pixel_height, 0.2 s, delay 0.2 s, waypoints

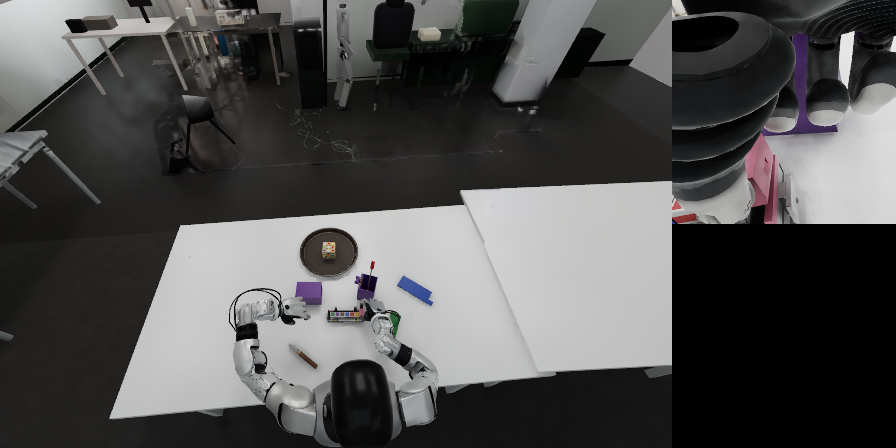R 81 1018 404, -44 90 1, -5 -1 -100, 28, tips -7 -80 131, -8 -121 131, 4 -79 86, 19 -84 84, 33 -87 74. L -146 942 350, 1 100 -1, 95 -1 32, 31, tips -13 75 135, -14 119 134, -1 79 85, 14 83 83, 28 83 77. Camera 1062, -1 77 64, 100 2 0

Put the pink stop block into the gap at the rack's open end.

R361314041499499500472t500501500m500500500r500500500 L299320121500499501504t500501500i500499500
